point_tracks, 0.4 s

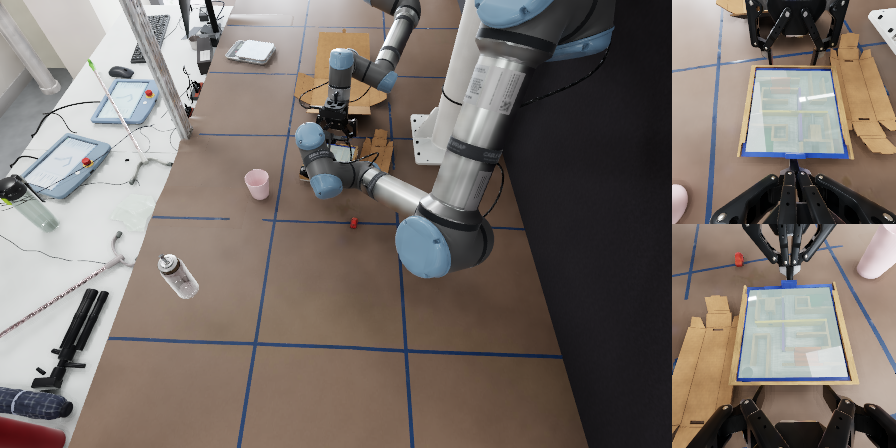R -3 -290 1414, -7 80 60, -97 -18 13, 87. L -47 -143 1294, 8 27 96, 98 17 -13, 2. Camera 1020, -1 -57 -82
0: (337.3, 113.3, 1.342)
1: (349.4, 147.2, 1.407)
2: (321.0, 142.8, 1.421)
10: (317.7, 166.7, 1.179)
11: (325.3, 182.0, 1.293)
12: (318.9, 181.0, 1.295)

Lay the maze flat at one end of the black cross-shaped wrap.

0: (336.7, 104.0, 1.324)
1: (349.3, 138.9, 1.386)
2: (320.4, 135.0, 1.400)
10: (317.5, 155.3, 1.163)
11: (325.6, 171.8, 1.276)
12: (319.3, 170.9, 1.279)
